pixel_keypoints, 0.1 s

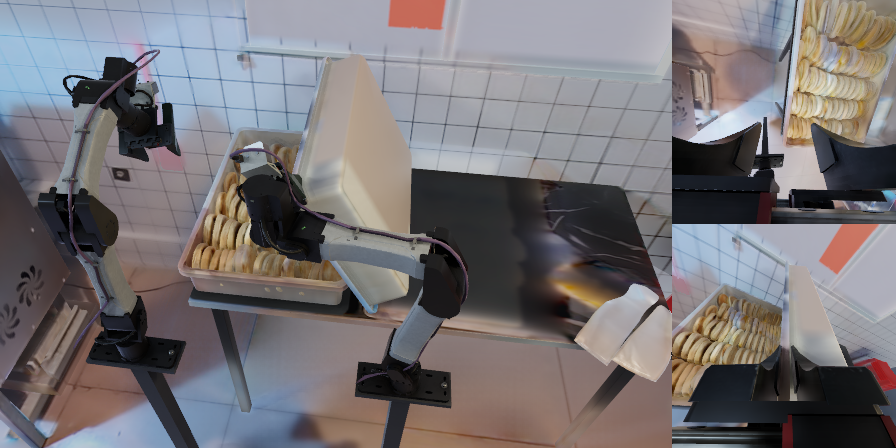R -88 -91 1061, 10 -71 70, 89 -25 -38, 14. L -410 -168 1215, 18 17 97, 98 -13 -16, 78. Camera 1081, 1 -69 -72

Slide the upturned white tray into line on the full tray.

R442494502450434498458430503 L313350509361361505328377510
